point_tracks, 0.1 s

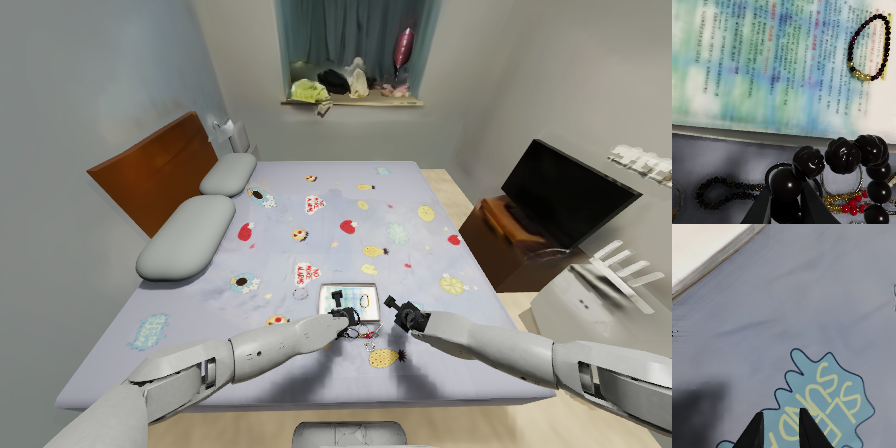R 286 388 894, 0 23 97, 63 -75 18, 17. L 35 392 865, 16 32 93, 97 -24 -8, 14. Base. Camera 1022, 0 -71 -70
0: (411.0, 318.5, 0.778)
1: (398.7, 315.9, 0.891)
2: (403.6, 308.9, 0.898)
10: (340.4, 319.8, 0.753)
11: (348.3, 315.7, 0.864)
12: (340.4, 317.3, 0.867)
base: (0.000, 0.000, 0.000)

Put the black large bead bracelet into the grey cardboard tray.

0: (411.0, 318.5, 0.778)
1: (398.6, 316.0, 0.891)
2: (403.6, 308.8, 0.898)
10: (342.4, 313.0, 0.772)
11: (348.2, 309.9, 0.884)
12: (343.7, 310.3, 0.886)
